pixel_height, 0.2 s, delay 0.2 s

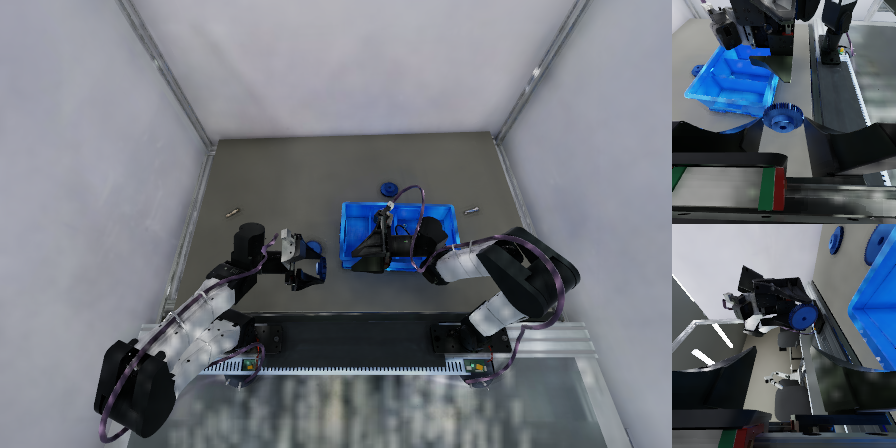R 23 680 274, -100 1 1, 1 100 -2, 84. L -75 714 263, 97 25 6, 7 -3 -100, 61. Camera 855, -4 87 48, 100 4 0

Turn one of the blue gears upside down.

R356259176501499501500 L329262182504506472459
